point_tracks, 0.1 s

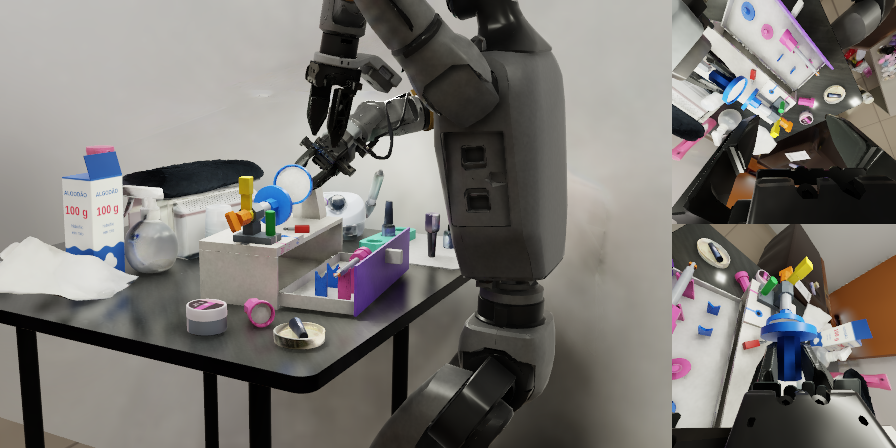R -59 -61 1199, -65 62 -44, -72 -68 11, 24. L -16 -123 1067, -17 95 27, 35 32 -88, 71. Camera 340, 1 -98 -21
0: (347.7, 138.9, 1.252)
1: (307.2, 193.7, 1.197)
2: (286.4, 174.1, 1.202)
10: (339.8, 43.0, 1.034)
11: (336.4, 140.3, 1.027)
12: (313.5, 125.6, 1.107)

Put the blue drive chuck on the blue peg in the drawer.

0: (355.0, 127.3, 1.265)
1: (318.3, 162.8, 1.180)
2: (308.0, 155.0, 1.184)
10: (327.6, 32.1, 1.038)
11: (345.0, 130.1, 1.061)
12: (314.0, 104.5, 1.138)
